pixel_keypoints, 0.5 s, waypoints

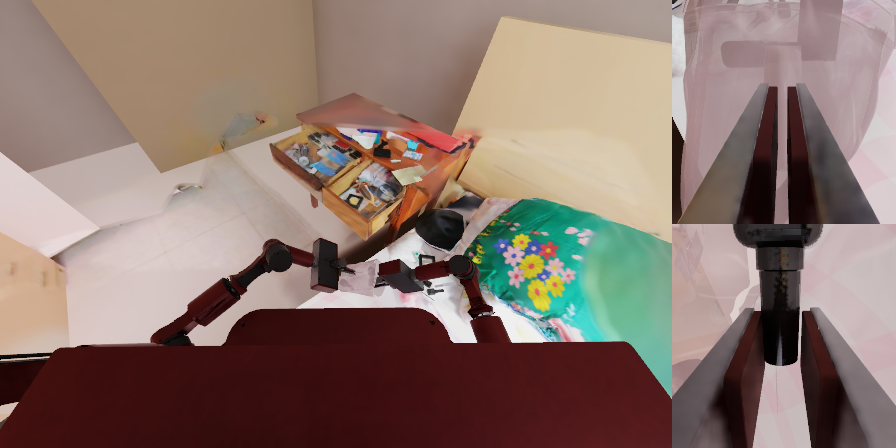R 133 209 808, -74 33 59, 66 51 55, 14. L 50 169 788, 79 34 51, 0 83 -56, 3. Base. Camera 938, 0 -63 -78

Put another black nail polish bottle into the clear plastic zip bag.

R567578502533584498540592506 L486560500515576504514570496 B500500499
